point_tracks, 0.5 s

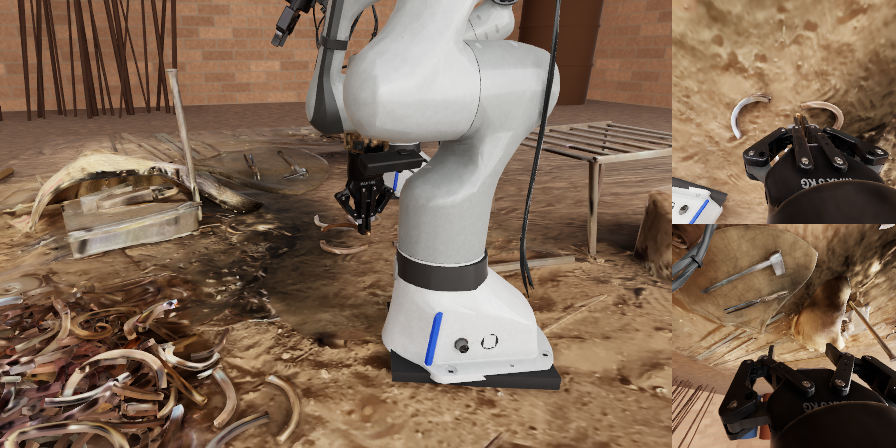R -168 -503 1287, -50 80 32, -4 35 -94, 88. L 59 8 965, 0 93 37, -90 16 -41, 9. Camera 383, 0 -94 -35
0: (296.6, 4.9, 1.248)
1: (279.4, 45.9, 1.337)
2: (273.3, 45.4, 1.236)
10: (365.5, 172.6, 0.921)
11: (358.1, 228.8, 0.959)
12: (369.9, 226.5, 0.971)

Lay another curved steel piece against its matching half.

10: (364.9, 181.6, 0.928)
11: (359.3, 236.6, 0.969)
12: (367.8, 235.1, 0.976)
